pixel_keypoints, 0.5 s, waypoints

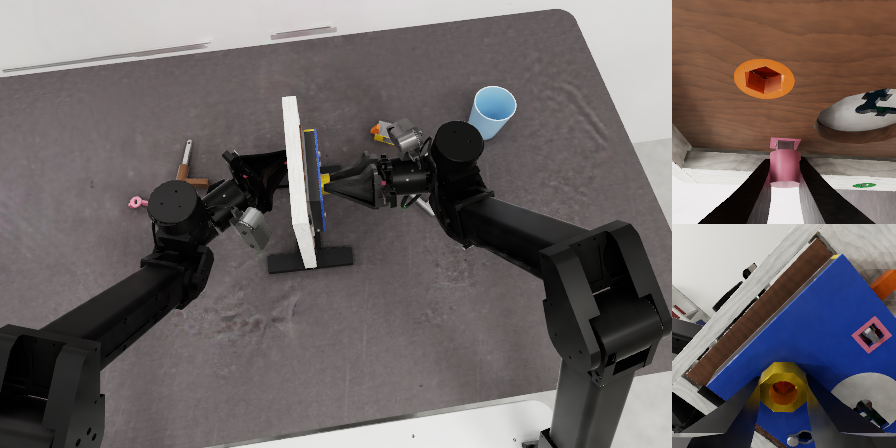R -9 -58 636, -99 10 -3, -7 -41 91, 28. L -81 -99 667, 73 -62 28, 4 45 89, 18. Camera 747, -1 -35 -94

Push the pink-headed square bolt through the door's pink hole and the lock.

R574430500494444520493438481 L392475501456411488454400512
